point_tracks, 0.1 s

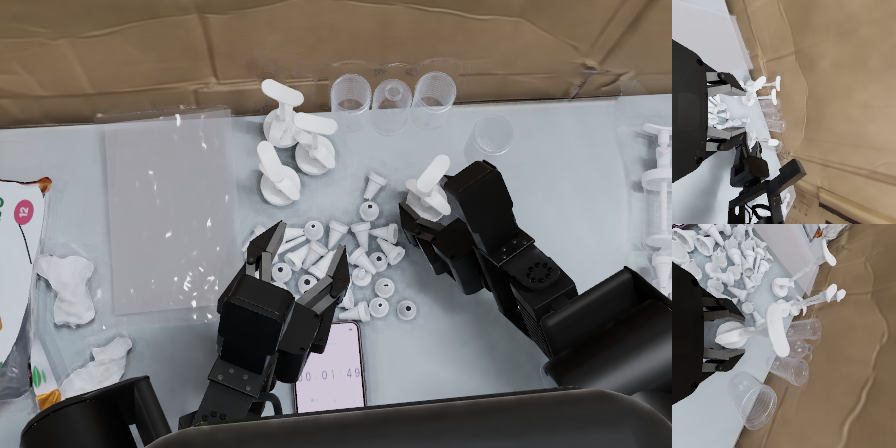R 101 -24 908, -42 -47 77, 82 -56 11, 45. L -27 24 777, 33 -72 61, 93 36 -7, 52. Camera 920, 0 -19 -98
0: (492.4, 258.2, 0.815)
1: (405.0, 218.7, 0.905)
2: (453.5, 185.4, 0.912)
10: (257.2, 355.3, 0.703)
11: (343.2, 263.8, 0.775)
12: (271.4, 235.5, 0.780)

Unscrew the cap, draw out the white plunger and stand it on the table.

0: (492.8, 258.5, 0.822)
1: (423.2, 207.4, 0.914)
2: (438.2, 197.2, 0.916)
10: (257.2, 355.3, 0.703)
11: (343.8, 264.0, 0.775)
12: (270.8, 235.3, 0.780)
